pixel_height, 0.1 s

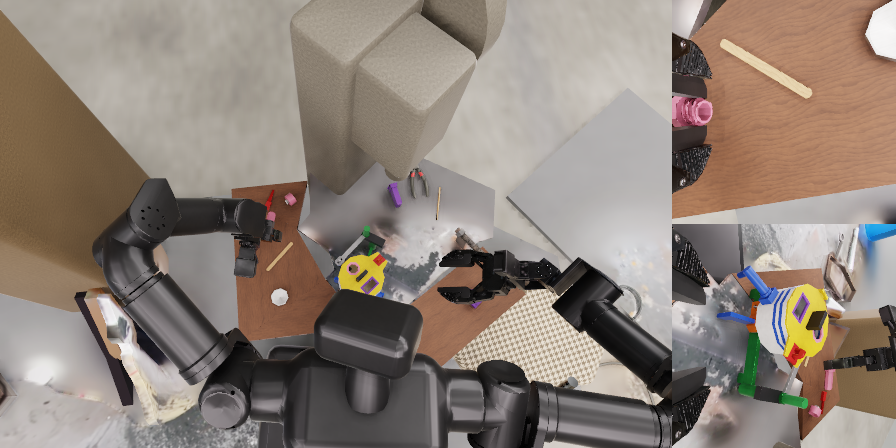R 272 1121 245, -81 57 11, 14 0 99, 54. L -189 1257 394, 2 98 18, -99 0 15, 24. Camera 1302, 1 95 32, 100 -1 0

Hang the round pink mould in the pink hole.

R441277181500500500501 L275233091503492501476
